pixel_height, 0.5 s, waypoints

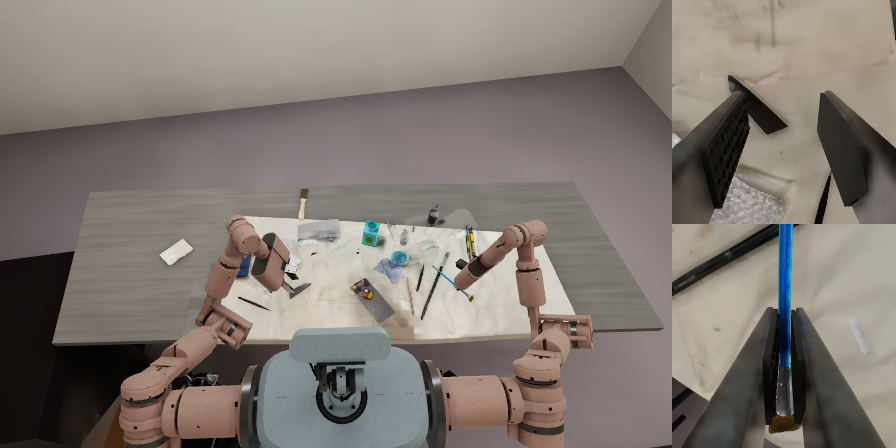R 383 1247 614, -21 98 4, 77 14 62, 5. L -164 1202 604, 36 93 -6, -18 0 -98, 39. Camera 1315, -2 82 57, 100 2 0

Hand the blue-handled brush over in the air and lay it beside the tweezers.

R415289072503468498495 L309279127498493482501
